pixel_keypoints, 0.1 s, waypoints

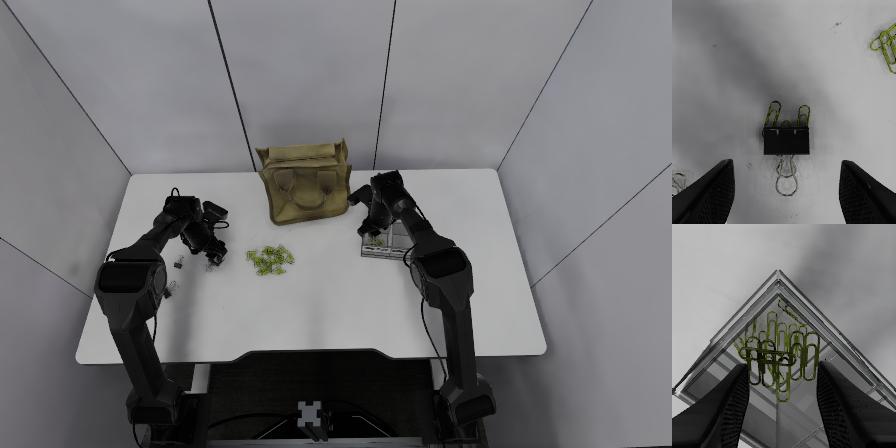R 115 17 1097, -1 48 88, 78 -55 30, 38. L -343 77 1081, 0 52 86, 87 42 -25, 57. Camera 1030, 0 -51 -86

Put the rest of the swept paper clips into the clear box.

R544485530533526526547511524 L362509500385551501365534499
